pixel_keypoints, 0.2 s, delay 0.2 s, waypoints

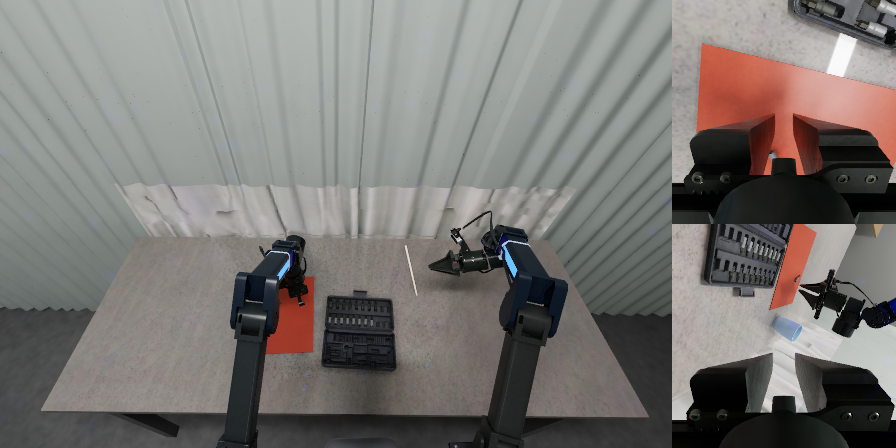R 289 129 928, -88 21 44, -48 -31 -82, 21. L -120 230 1056, 8 64 77, 26 73 -63, 16. Camera 1016, 0 -67 -74

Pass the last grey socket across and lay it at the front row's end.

R640555500598567504595563496 L442577507452611507446601503
